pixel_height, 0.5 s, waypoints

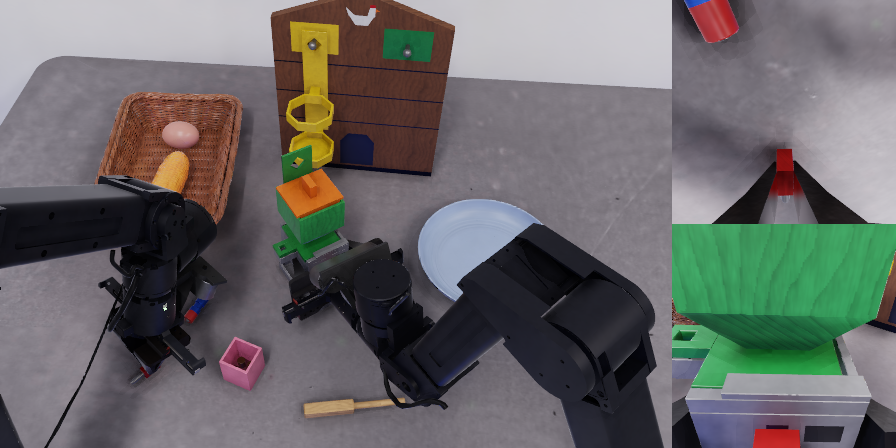R -25 688 526, -50 20 84, 86 0 52, 60. L -228 724 378, -17 97 -18, 73 0 -68, 9. Camera 743, 0 77 64, 100 0 0

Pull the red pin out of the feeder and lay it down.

R316252055500500500458 L149368015499500501491
